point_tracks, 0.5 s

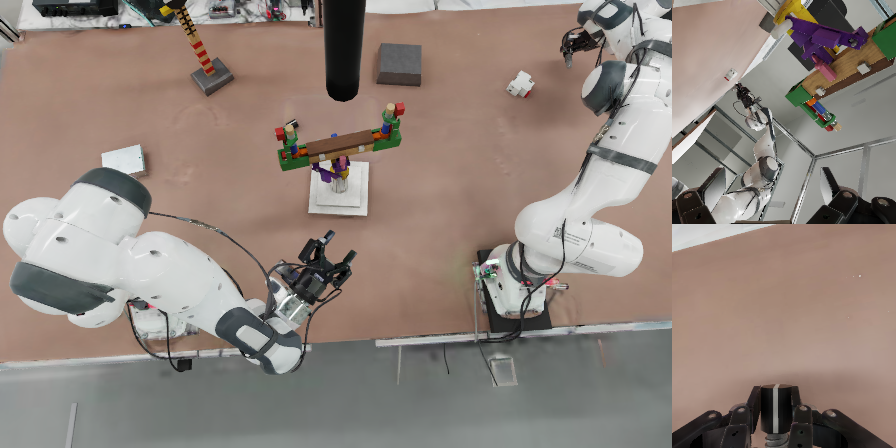R 818 -614 1320, -11 -5 99, 99 7 12, 28. L 20 42 930, 63 -77 11, -60 -57 -55, 84. Camera 1164, 0 -29 -96
0: (595.3, 34.5, 1.201)
1: (561.8, 49.0, 1.317)
2: (574.3, 50.7, 1.323)
10: (313.6, 279.2, 0.917)
11: (331.4, 229.3, 0.902)
12: (356.1, 252.2, 0.959)

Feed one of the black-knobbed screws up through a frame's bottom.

0: (575.2, 47.1, 1.146)
1: (538.0, 63.4, 1.252)
2: (542.1, 66.4, 1.260)
10: (313.5, 279.2, 0.917)
11: (331.4, 229.4, 0.902)
12: (356.1, 252.2, 0.959)
